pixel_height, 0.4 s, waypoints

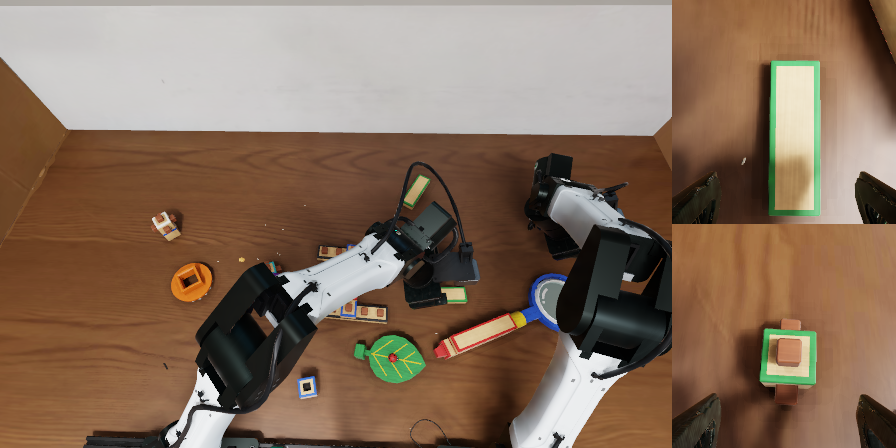R 493 703 349, 70 71 -1, -2 1 -100, 63. L 183 699 250, 50 87 1, 1 0 -100, 63. Camera 754, -2 87 49, 100 2 0

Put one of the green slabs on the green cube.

R579242038501504499495 L434286055500500500501
